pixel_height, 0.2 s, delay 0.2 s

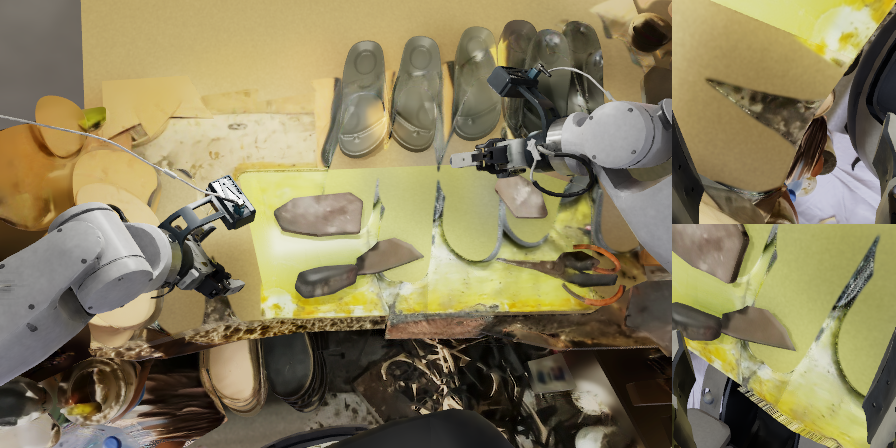R 210 783 421, -58 76 29, 81 50 29, 87. L -164 800 264, 36 89 27, 61 -1 -79, 87. Camera 957, 0 93 38, 100 0 0

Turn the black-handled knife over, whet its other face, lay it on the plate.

R474161174500500500501 L217261163502497499501
